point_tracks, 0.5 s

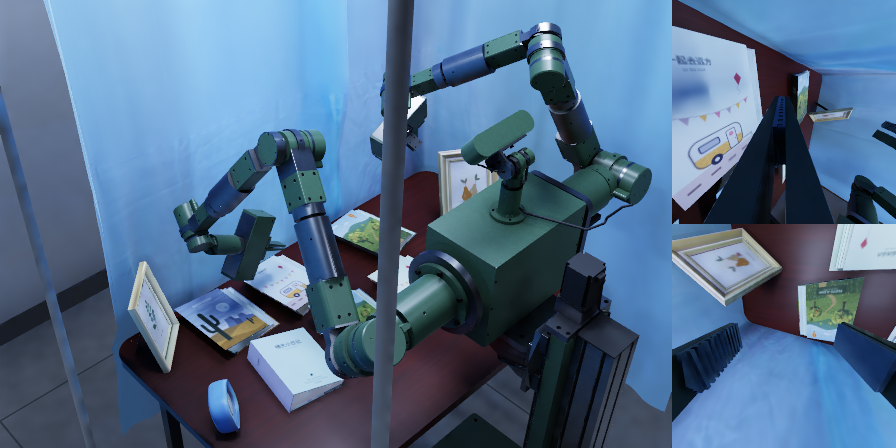R 153 -163 2143, 11 49 87, -62 72 -32, 86. L -134 50 2119, 52 3 86, 35 -92 -18, 0. Camera 1496, 0 -78 -63
0: (399.0, 124.8, 2.039)
1: (414.9, 139.0, 2.160)
2: (387.9, 170.3, 2.126)
10: (247.1, 245.1, 2.016)
11: (279.6, 241.7, 2.117)
12: (276.7, 249.6, 2.121)

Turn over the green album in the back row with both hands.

0: (357.1, 177.7, 2.068)
1: (379.8, 180.6, 2.186)
2: (357.8, 217.8, 2.163)
10: (247.4, 245.7, 2.017)
11: (279.7, 241.9, 2.118)
12: (276.8, 249.9, 2.122)
